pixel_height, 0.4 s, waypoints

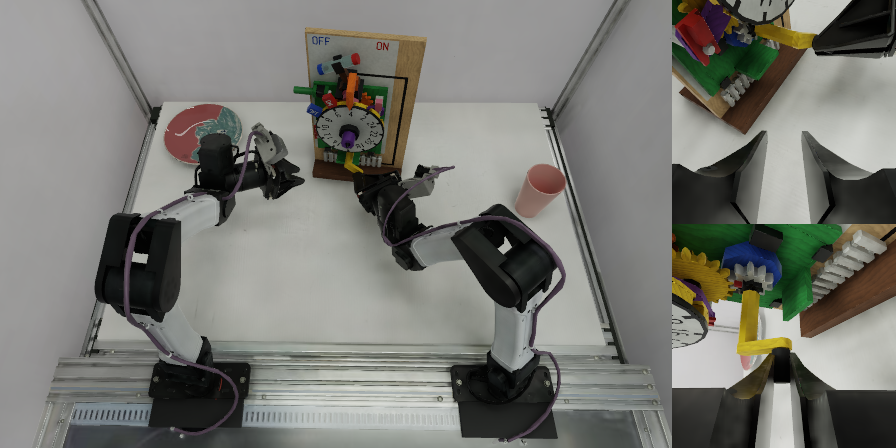R 49 835 596, -18 19 96, 44 89 -9, 14. L -98 806 587, 88 22 42, 40 13 -91, 30. Camera 962, -1 87 50, 100 1 0

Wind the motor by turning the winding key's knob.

R367159185523507516486 L296174156500500500501
